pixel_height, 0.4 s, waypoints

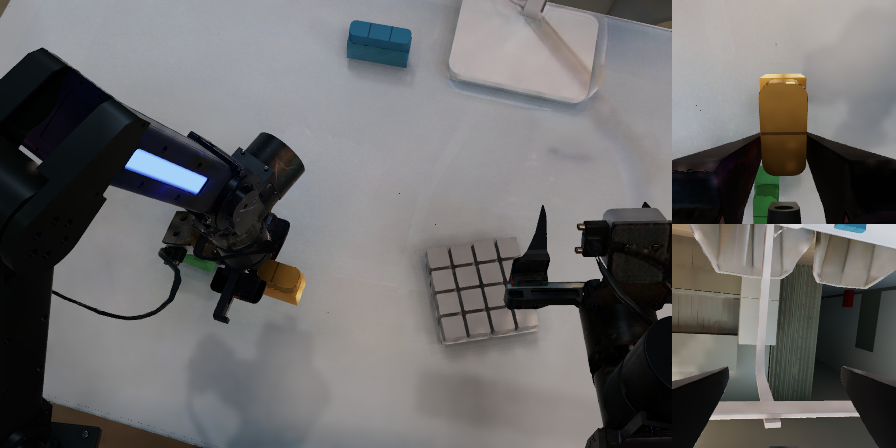R 228 599 261, 3 23 97, -100 8 1, 84. L -90 862 301, 10 99 -3, -34 1 -94, 30. Camera 956, 0 92 39, 100 0 0

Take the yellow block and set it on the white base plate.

R515203310477446485500 L310202178500503500470
